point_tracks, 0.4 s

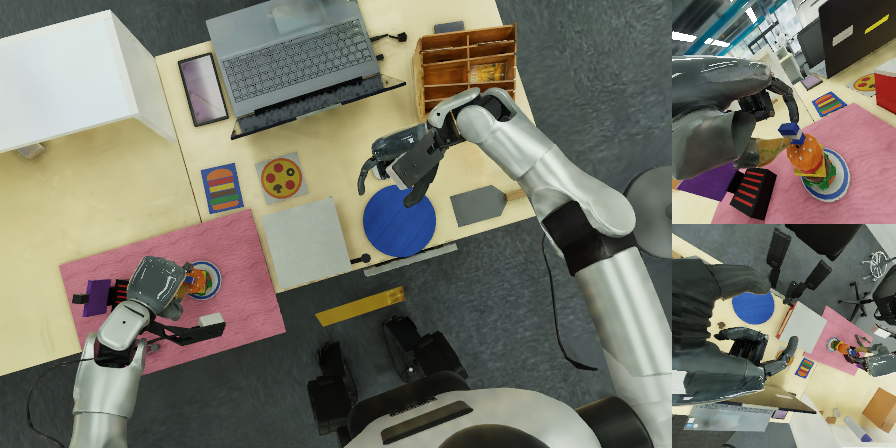R 91 -50 964, -17 88 44, -96 -26 14, 68, tips 23 95 132, 19 169 137, 2 107 74, -20 110 78, -39 109 74. L -304 113 1131, -1 1 100, -22 98 -1, 27, tips 55 -112 114, 58 -146 129, 28 -105 68, 7 -114 72, -12 -119 68. Camera 1263, 0 -6 -100
0: (403.8, 129.3, 0.911)
1: (413.2, 201.8, 0.958)
2: (363.8, 189.2, 0.970)
3: (0.023, 0.095, 0.132)
4: (0.019, 0.169, 0.137)
5: (0.002, 0.107, 0.074)
6: (-0.020, 0.110, 0.078)
7: (-0.039, 0.109, 0.074)
10: (169.8, 285.8, 1.011)
11: (184.3, 290.9, 1.130)
12: (189.4, 268.4, 1.131)
13: (0.055, -0.112, 0.114)
14: (0.058, -0.146, 0.129)
15: (0.028, -0.105, 0.068)
16: (0.007, -0.114, 0.072)
17: (-0.012, -0.119, 0.068)

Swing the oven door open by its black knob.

0: (403.8, 129.2, 0.911)
1: (414.5, 202.1, 0.957)
2: (362.5, 188.8, 0.970)
3: (0.024, 0.096, 0.132)
10: (166.2, 315.1, 0.939)
11: (181.9, 318.8, 1.059)
12: (188.1, 291.5, 1.059)
13: (0.055, -0.113, 0.114)
